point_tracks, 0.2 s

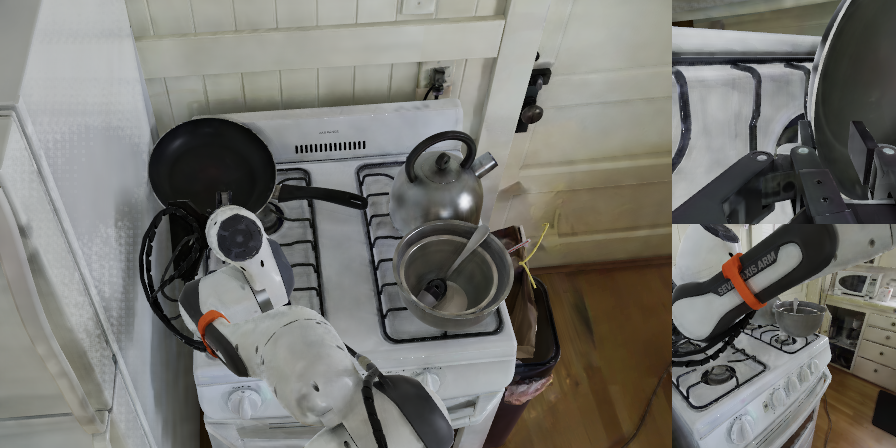R -218 2 1427, -22 -6 97, -7 -100 -7, 26. Camera 1220, 0 -62 -78
0: (228.5, 228.7, 1.310)
1: (224.6, 236.7, 1.429)
2: (222.8, 213.0, 1.425)

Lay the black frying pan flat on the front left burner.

0: (225.2, 229.5, 1.315)
1: (221.6, 237.7, 1.433)
2: (220.1, 214.1, 1.430)
